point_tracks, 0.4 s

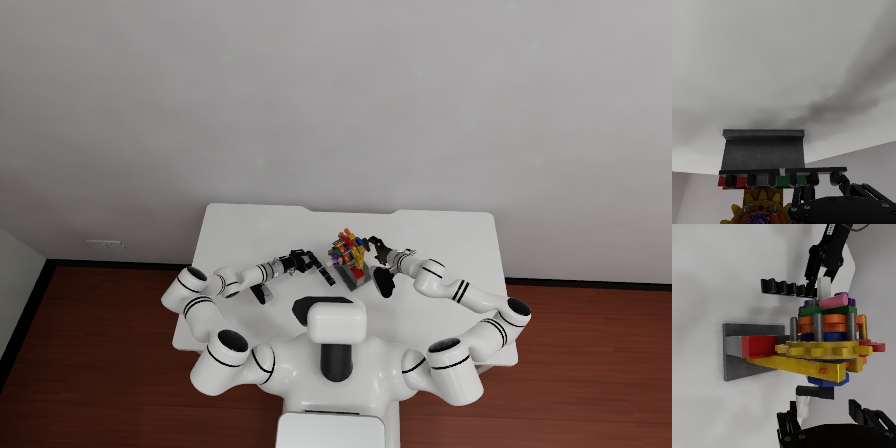R 128 82 1309, -35 -15 92, -40 -87 -29, 61. L -92 118 1402, 70 -19 69, -59 -69 42, 35. Camera 1373, -2 -50 -87
0: (392.0, 257.0, 1.198)
1: (379.0, 259.1, 1.321)
2: (370.1, 238.2, 1.297)
10: (283.3, 266.2, 1.319)
11: (305.7, 251.9, 1.413)
12: (314.5, 263.0, 1.390)

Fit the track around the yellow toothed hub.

0: (392.0, 257.1, 1.198)
1: (379.1, 259.2, 1.321)
2: (370.0, 238.1, 1.297)
10: (292.9, 258.6, 1.319)
11: (318.5, 249.3, 1.404)
12: (321.5, 253.5, 1.396)
